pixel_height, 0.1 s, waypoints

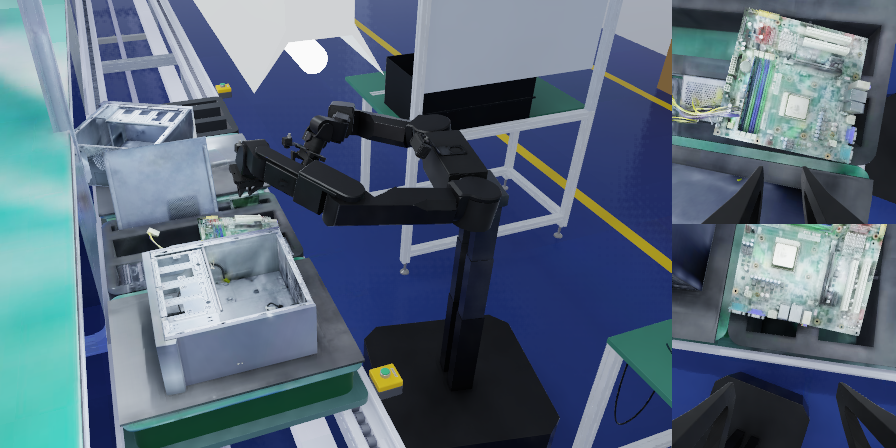R -114 997 1717, -42 84 -35, -46 13 88, 71. L -263 960 1564, -26 93 25, 89 13 45, 26. Base. Camera 1177, 0 56 83, 100 0 0

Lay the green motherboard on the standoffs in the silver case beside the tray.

R300177180500500500501 L245192217501501499501 B506508494
